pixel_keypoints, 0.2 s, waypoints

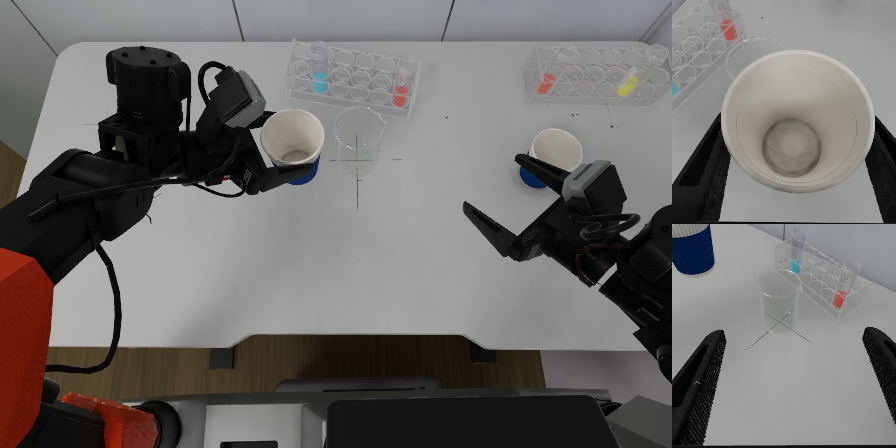R 186 -42 520, -64 -61 46, 75 -63 21, 83. L -57 -98 564, 81 -22 54, 44 84 -32, 70. Camera 698, 0 -36 -93

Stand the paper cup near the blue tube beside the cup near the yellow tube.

R725528526605480521658399523 L386388506492425498470340498
